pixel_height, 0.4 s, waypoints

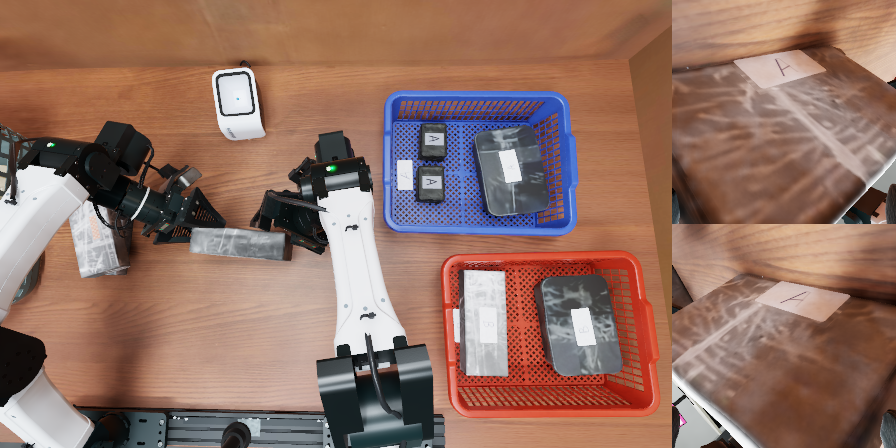R -133 599 66, -72 66 -19, 69 66 -31, 83. L -262 603 71, 67 66 -33, 74 -64 22, 86. Camera 699, -4 99 13, 100 4 0

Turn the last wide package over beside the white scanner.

R262235120505499500499 L209230122508499499500
